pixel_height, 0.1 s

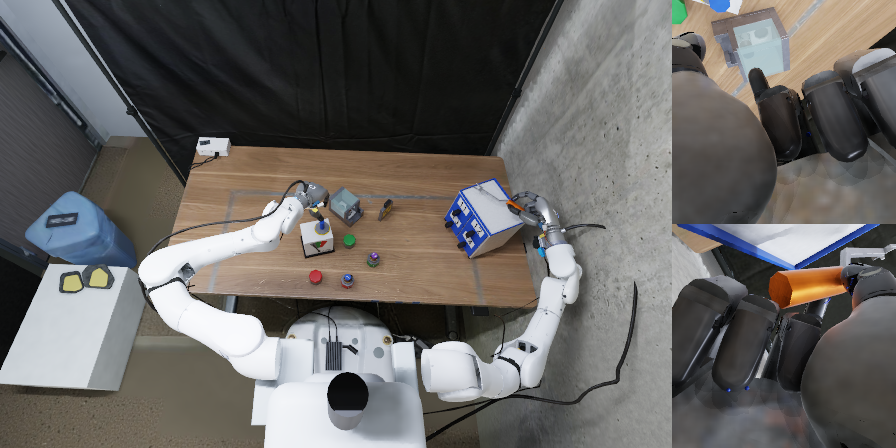R 622 1032 641, -59 59 54, -62 9 -78, 15, tips -53 -152 225, -52 -176 224, -27 -140 130, -8 -146 122, 9 -152 116. L -39 1063 618, 0 100 -1, 11 1 99, 41, tips -63 146 219, -63 198 219, -28 152 127, -8 157 118, 9 162 111. Camera 1314, 1 88 47, 100 -1 0

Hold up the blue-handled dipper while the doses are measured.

R510204277500500501485t500501500i500500500 L322212251500500500503t500500500i500500500
